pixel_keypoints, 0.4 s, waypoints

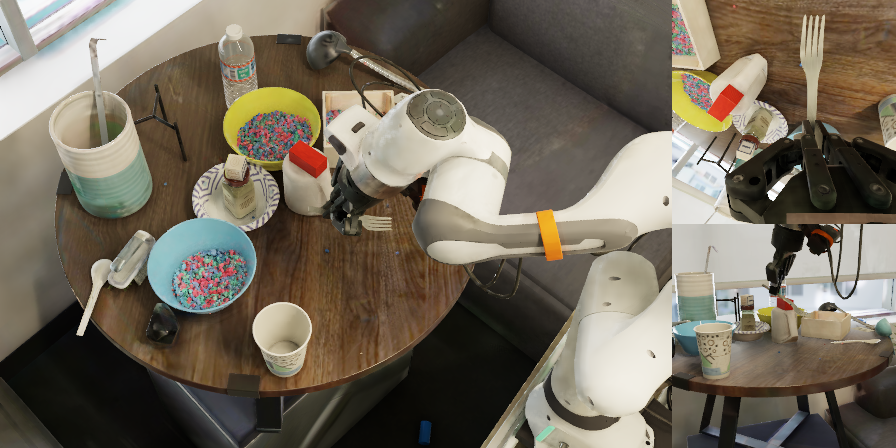R -6 -21 1322, -37 31 87, 2 94 -33, 9. Camera 1284, 1 -54 -84

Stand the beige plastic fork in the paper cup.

R504542420449531413442548413
